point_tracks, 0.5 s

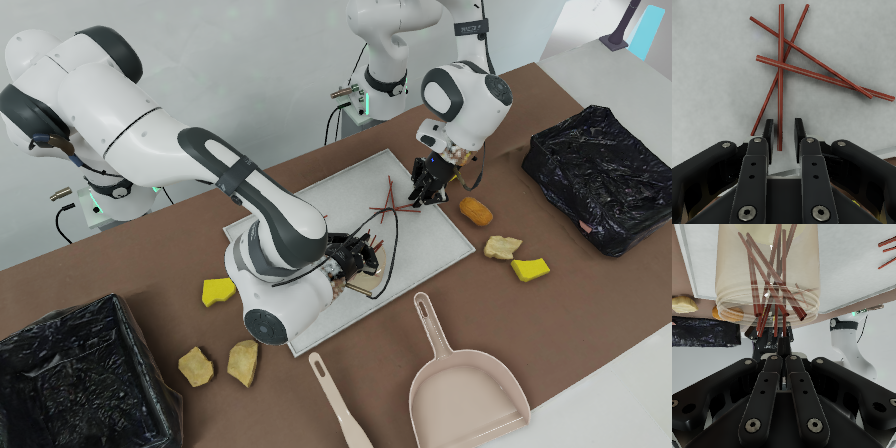R 59 32 950, 47 -34 81, -83 -48 28, 2. L 196 -59 1140, -33 58 75, -32 -81 49, 21. Camera 961, 0 -52 -85
0: (337.0, 263.5, 0.852)
1: (369.2, 242.2, 0.947)
2: (360.2, 237.0, 0.953)
10: (440.4, 167.3, 1.051)
11: (412.6, 193.5, 1.150)
12: (419.4, 206.7, 1.130)

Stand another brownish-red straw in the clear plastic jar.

0: (337.5, 262.7, 0.853)
1: (375.0, 244.5, 0.943)
2: (355.5, 233.2, 0.957)
10: (440.2, 167.4, 1.051)
11: (412.7, 193.9, 1.150)
12: (419.1, 206.4, 1.131)
